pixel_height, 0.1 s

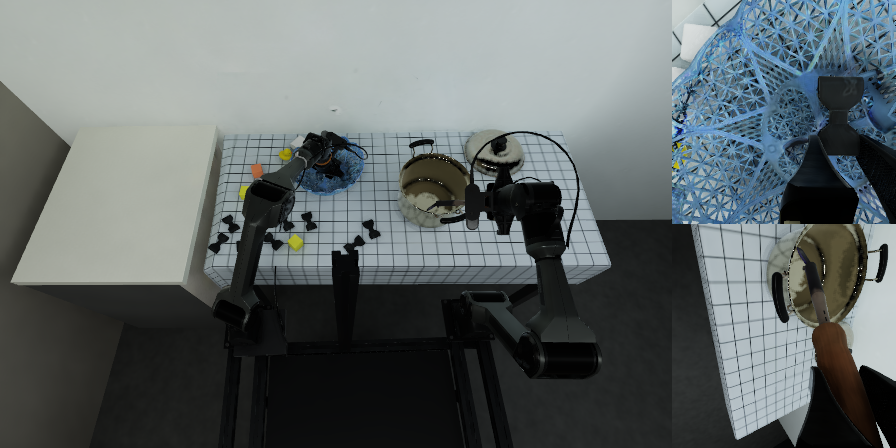R 344 711 419, 3 87 50, -2 -50 87, 30. L -47 973 700, 12 94 31, 81 9 -58, 33. Camera 1008, -2 89 46, 100 2 0

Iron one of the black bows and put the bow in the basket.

R491194314510503503470 L330172027500501500467
